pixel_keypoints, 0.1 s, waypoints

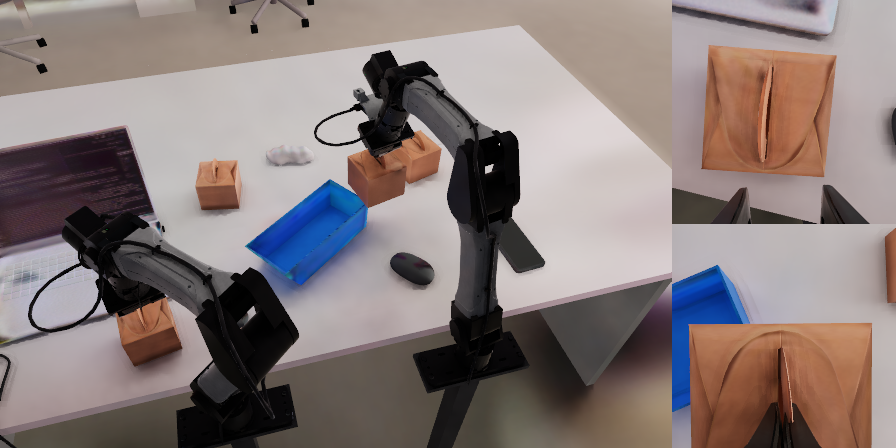R 89 -156 1131, -15 39 91, 89 -35 30, 4. L -348 137 932, -17 44 88, 85 -38 36, 32. Camera 938, -1 -69 -73

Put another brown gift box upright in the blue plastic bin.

R531345484513395484520391484 L286590498314610500287625506
